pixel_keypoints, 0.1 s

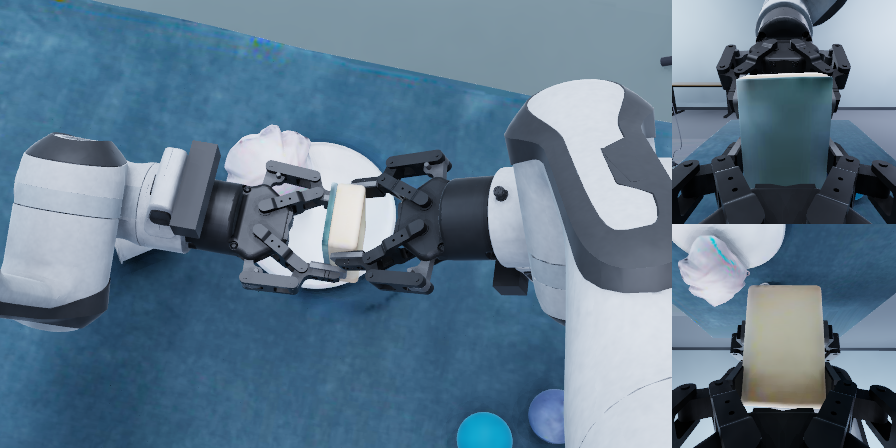R 16 0 803, -85 4 52, -18 91 -36, 63. L 5 14 843, 98 17 -6, -18 92 -36, 64. Camera 1003, 0 -37 -93

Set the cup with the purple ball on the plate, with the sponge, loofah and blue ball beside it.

R630493500520471491513531509 L392491500502550509509492492
